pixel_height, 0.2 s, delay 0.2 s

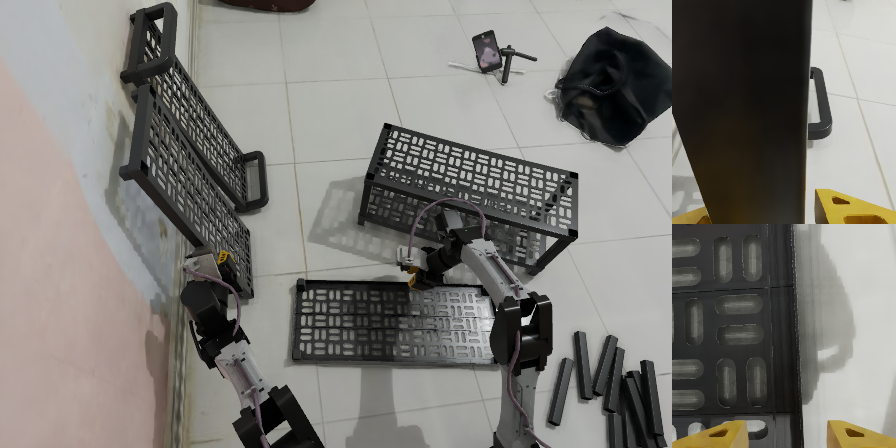R 255 1028 471, -48 88 -1, 4 4 100, 29. L -227 863 436, -12 21 97, 96 -21 16, 17. Camera 1100, 4 85 52, 100 -5 0

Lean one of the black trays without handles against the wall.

R408274076504497502499 L216252251504500499483
